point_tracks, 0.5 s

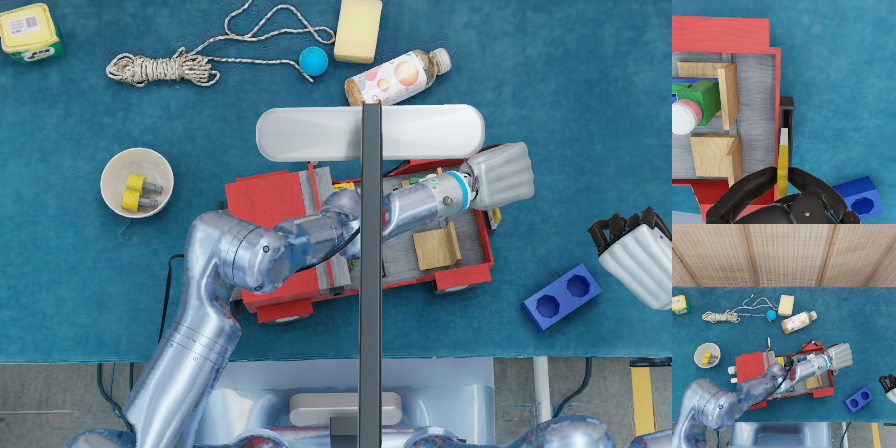R 382 7 1126, -16 -23 96, -86 -44 -25, 18, tips -29 100 107, -50 115 132, -53 87 95, -55 85 65, -70 83 53. L 229 -58 1253, 2 29 96, 98 -20 4, 5, tips 17 103 106, 42 105 132, 38 76 82, 48 75 63, 62 70 51. Camera 1346, 0 -25 -97
0: (668.0, 252.6, 1.011)
1: (630.5, 235.1, 1.131)
2: (608.7, 222.7, 1.121)
3: (-0.029, 0.100, 0.107)
4: (-0.050, 0.115, 0.132)
5: (-0.053, 0.087, 0.095)
6: (-0.055, 0.085, 0.065)
7: (-0.070, 0.083, 0.053)
10: (502.7, 156.3, 1.138)
11: (497.2, 183.8, 1.254)
12: (480.9, 187.2, 1.253)
13: (0.017, 0.103, 0.106)
14: (0.042, 0.105, 0.132)
15: (0.038, 0.076, 0.082)
16: (0.048, 0.075, 0.063)
17: (0.062, 0.070, 0.051)

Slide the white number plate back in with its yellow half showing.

0: (668.0, 252.5, 1.011)
1: (632.2, 236.1, 1.132)
2: (607.0, 221.7, 1.121)
3: (-0.028, 0.100, 0.106)
4: (-0.050, 0.114, 0.132)
10: (507.0, 158.8, 1.143)
11: (497.7, 182.7, 1.260)
12: (484.7, 185.1, 1.259)
13: (0.017, 0.103, 0.107)
